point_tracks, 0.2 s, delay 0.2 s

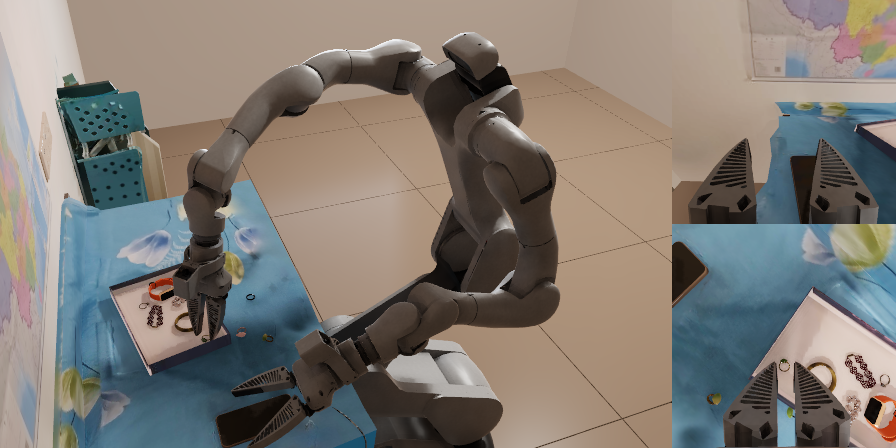R -294 242 1480, -10 87 48, -91 -27 31, 30. L -164 353 1192, -87 48 -4, -33 -53 78, 119. Base. Camera 1060, 0 -83 -56
0: (206.0, 287.4, 1.423)
1: (215.2, 335.0, 1.473)
2: (196.4, 327.8, 1.488)
10: (303.4, 385.6, 1.197)
11: (237.3, 390.4, 1.246)
12: (254.5, 448.8, 1.138)
base: (0.000, 0.000, 0.000)

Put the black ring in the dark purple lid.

0: (208.4, 274.6, 1.417)
1: (218.6, 323.1, 1.467)
2: (197.3, 315.1, 1.484)
10: (303.3, 385.4, 1.197)
11: (237.3, 390.4, 1.246)
12: (254.6, 448.8, 1.138)
